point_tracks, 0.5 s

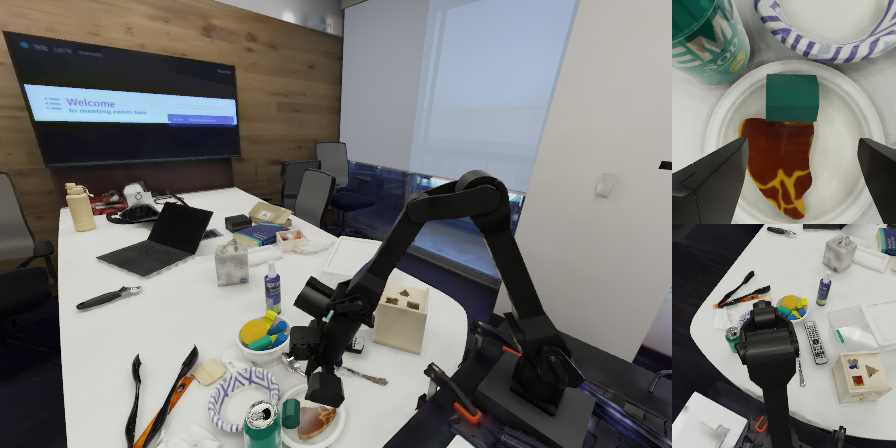R -55 328 586, -44 85 28, -9 -35 93, 54. Camera 612, 4 -94 -34
0: (335.3, 339.7, 0.552)
1: (309.7, 399.2, 0.551)
2: (309.5, 367.9, 0.620)

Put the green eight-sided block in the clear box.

0: (333.3, 345.2, 0.551)
1: (306.9, 404.8, 0.550)
2: (308.0, 373.0, 0.619)
